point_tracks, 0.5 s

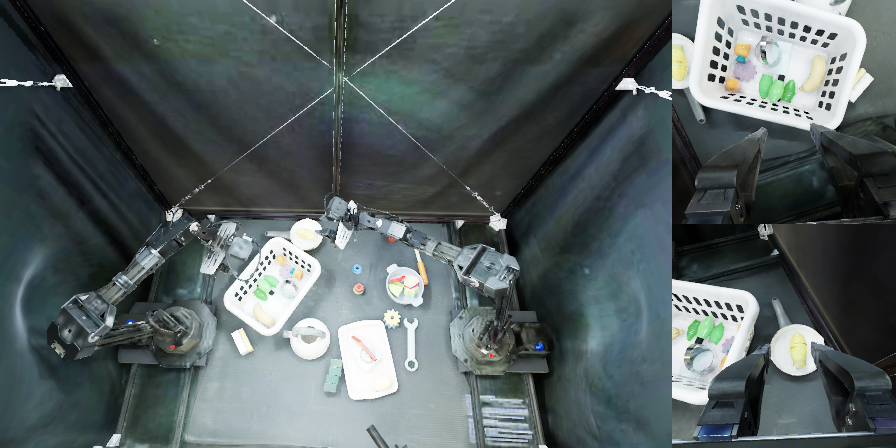R -48 4 1197, -82 -2 58, 33 -83 44, 40. L -280 114 1086, 34 52 78, -29 85 -44, 43. Camera 1248, 1 -45 -89
0: (352.9, 226.0, 1.128)
1: (317.2, 233.4, 1.184)
2: (323.9, 217.3, 1.210)
10: (212.4, 243.6, 0.993)
11: (233.0, 274.0, 1.072)
12: (242.0, 254.2, 1.100)

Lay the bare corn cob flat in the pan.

0: (352.8, 227.1, 1.126)
1: (317.2, 234.6, 1.182)
2: (323.9, 218.3, 1.209)
10: (212.4, 243.6, 0.992)
11: (233.0, 273.9, 1.072)
12: (242.0, 254.2, 1.100)
